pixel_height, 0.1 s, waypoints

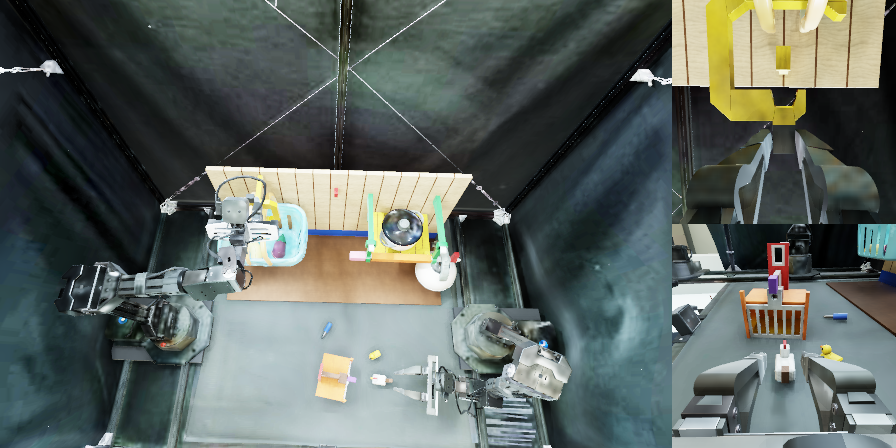R 201 1162 79, -98 17 13, 13 0 99, 33. L -181 791 444, 2 26 97, -100 1 2, 18. Camera 1228, 2 90 44, 100 -2 0

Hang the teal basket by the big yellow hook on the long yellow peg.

R398381066500500500501 L252197435501500500482
